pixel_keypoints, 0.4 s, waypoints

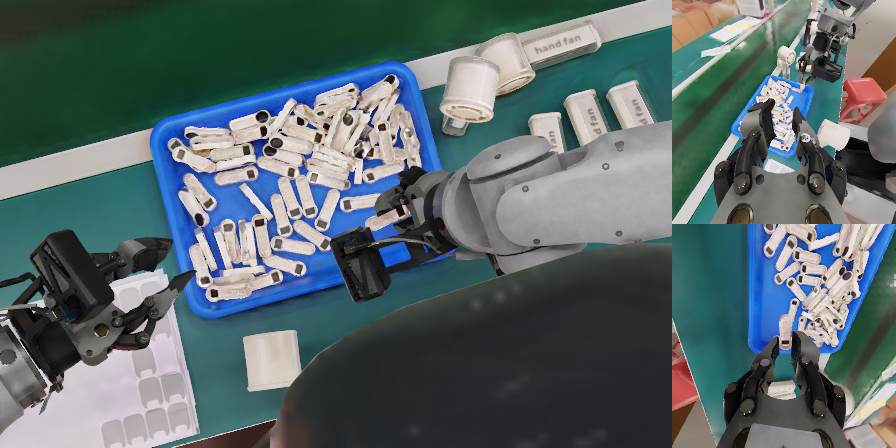R 69 -12 927, -37 3 93, -39 -91 -13, 16. L -149 38 772, 77 -51 39, 60 79 -13, 21. Camera 1022, 0 -17 -99

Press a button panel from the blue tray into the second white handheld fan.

R639483482566499472557476470 L234661504365591498340533507
